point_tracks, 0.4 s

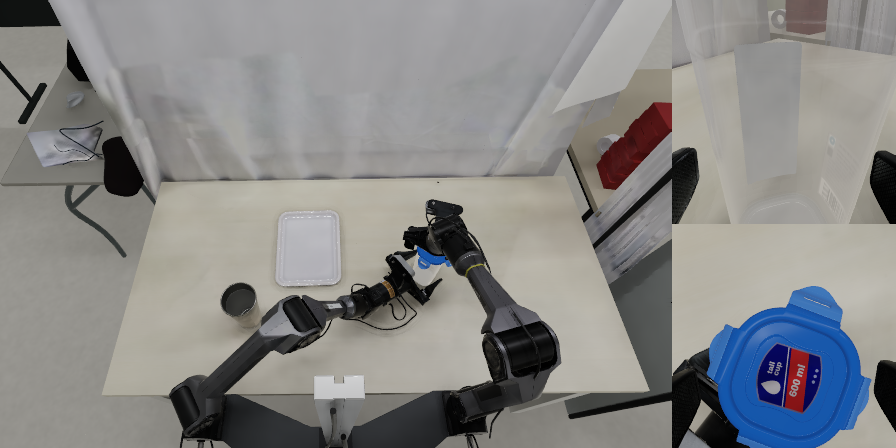R 249 56 987, 12 19 97, 96 23 -17, 99. L 250 124 1100, 82 -39 43, 56 71 -43, 99. Camera 1066, -2 -52 -85
0: (441.2, 239.0, 0.870)
1: (411.3, 240.6, 0.997)
2: (458.5, 251.7, 0.977)
10: (392.7, 287.3, 1.048)
11: (439.1, 284.3, 1.074)
12: (411.4, 252.3, 1.125)

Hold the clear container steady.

0: (433.1, 235.7, 0.875)
1: (416.4, 231.4, 1.008)
2: (456.3, 258.4, 0.965)
10: (392.8, 287.3, 1.048)
11: (433.6, 278.0, 1.084)
12: (416.8, 258.6, 1.116)
